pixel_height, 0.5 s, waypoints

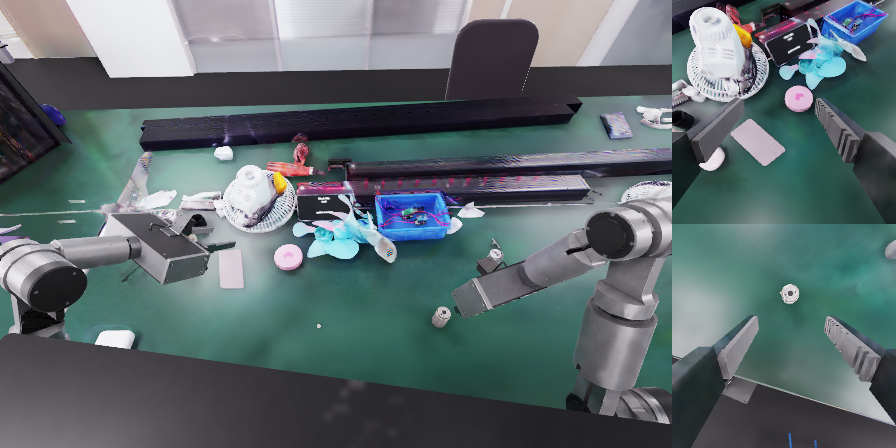R 250 551 250, -7 98 21, 94 0 33, 54. L -244 531 387, 43 67 60, 81 0 -58, 59. Base. Head 8 52. Camera 740, 0 78 62, 100 0 0

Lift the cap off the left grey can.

R450301141494447487501 L219237209500500500499 B500500500
